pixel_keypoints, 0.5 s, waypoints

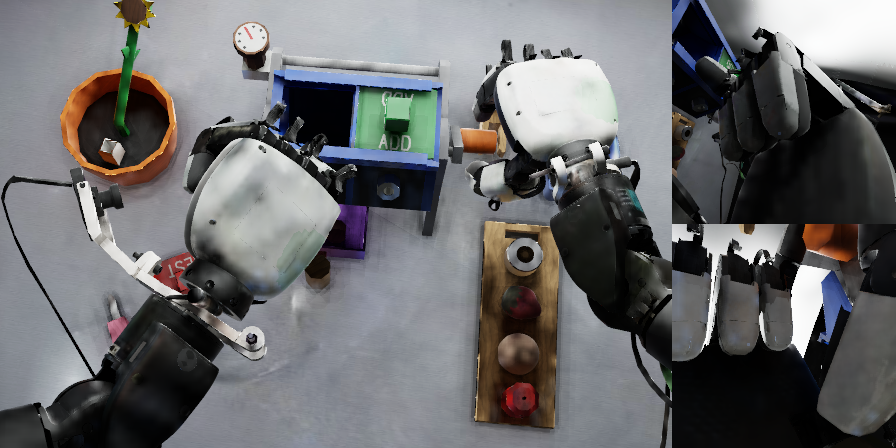R 136 -79 865, -75 -1 66, -9 99 -9, 37, tips 44 105 69, 46 42 75, 27 74 5, 40 74 -9, 51 73 -27. L -66 -34 720, 25 -3 97, 66 -73 -19, 34, tips 35 -103 70, 35 -43 72, 12 -75 5, 24 -76 -10, 38 -78 -26. Camera 890, 0 -27 -96

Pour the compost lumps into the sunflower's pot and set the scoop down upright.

R764363500647325500642424500t500499500i500500500 L449612611505549597433560592t500499500i500500500
